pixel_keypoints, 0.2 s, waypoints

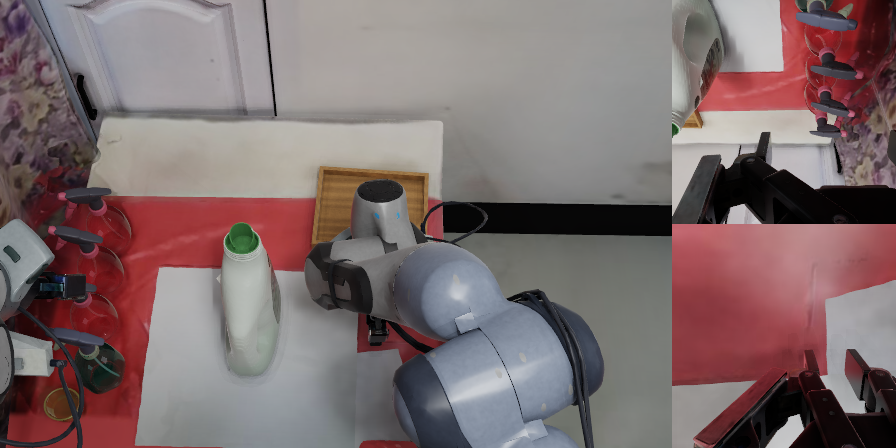R 70 195 1483, 1 71 70, 4 70 -71, 29. L -399 81 1143, 4 3 100, -100 -2 4, 87. Camera 1420, 0 -51 -86

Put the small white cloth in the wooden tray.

R544604501540655500542685503
